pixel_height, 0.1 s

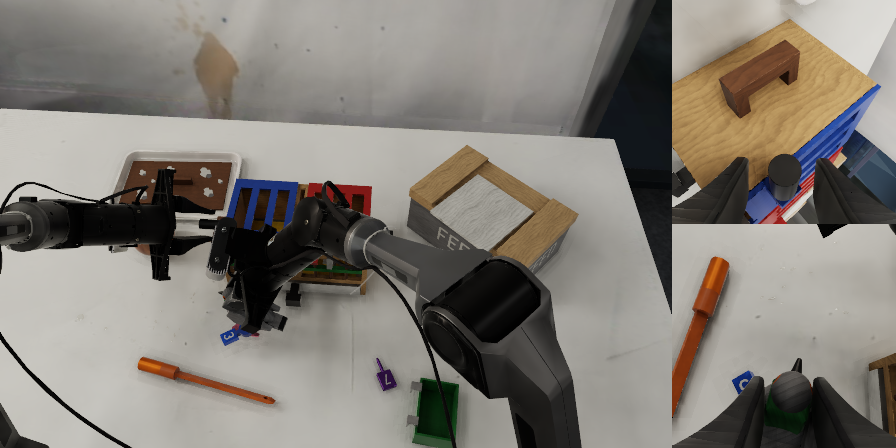R -148 714 455, -61 79 5, 6 -2 100, 25. L -208 700 576, 67 58 46, 7 -67 74, 35. Camera 821, 0 77 64, 100 0 0

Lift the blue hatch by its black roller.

R234295106500500500475 L208217123502499501501
